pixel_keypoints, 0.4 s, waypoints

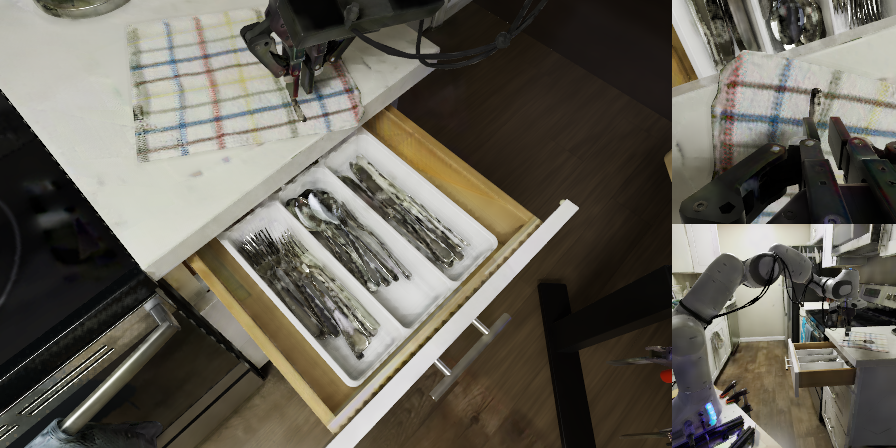R -43 -166 508, -15 46 88, -89 33 -32, 14. Camera 429, 0 -45 -89

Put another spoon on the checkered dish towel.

R514248448512356468487373469
